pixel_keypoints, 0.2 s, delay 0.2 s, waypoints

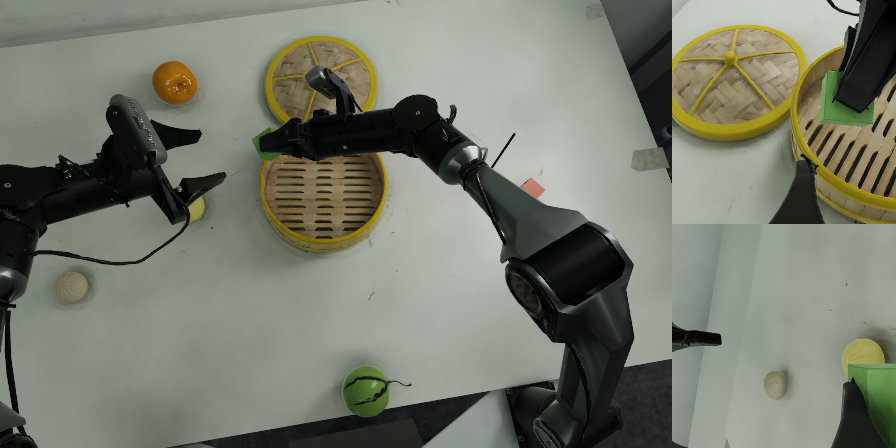R -94 -121 652, -92 4 39, 38 -4 92, 29. L -178 -89 581, 69 -32 65, 52 84 -14, 63. Camera 748, 0 -27 -96

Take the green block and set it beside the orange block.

R512368501435380521442382480 L276436501382442502351364503
